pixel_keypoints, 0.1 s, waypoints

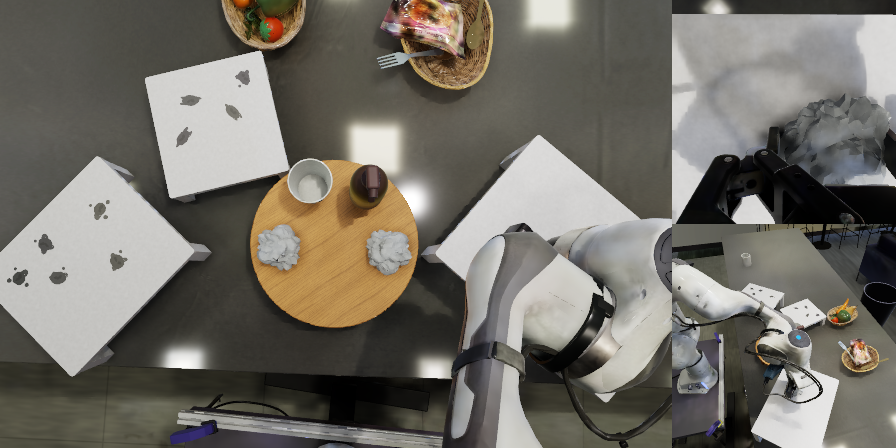R 304 63 735, 1 9 100, -75 -66 6, 76. Camera 899, -1 -8 -100

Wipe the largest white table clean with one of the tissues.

R730559487720594488666525490
